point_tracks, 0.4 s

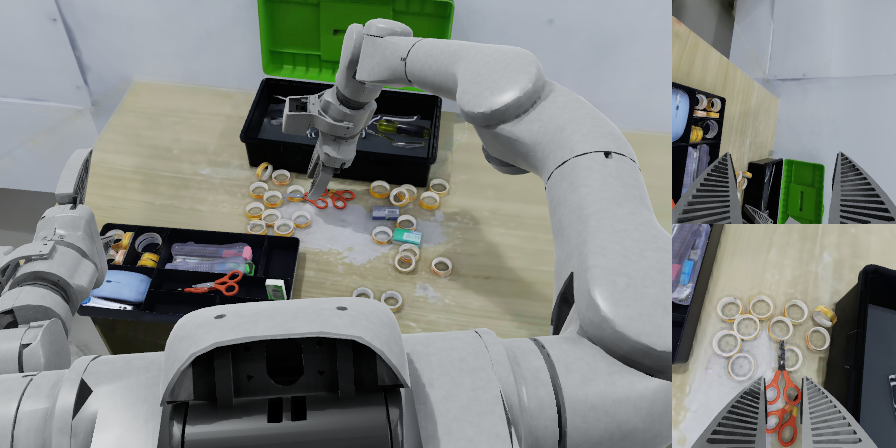R -42 -76 1194, -28 52 81, -2 -84 54, 41. L -325 -35 857, -10 -47 88, -5 -88 -48, 119. Camera 903, 0 -65 -76
0: (330.8, 143.9, 1.098)
1: (313.5, 197.1, 1.178)
2: (313.5, 170.9, 1.211)
10: (71.8, 242.5, 0.752)
11: (82.7, 150.3, 0.824)
12: (106.5, 242.8, 0.890)

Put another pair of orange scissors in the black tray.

0: (326.9, 152.9, 1.115)
1: (310.2, 205.3, 1.194)
2: (310.1, 178.4, 1.229)
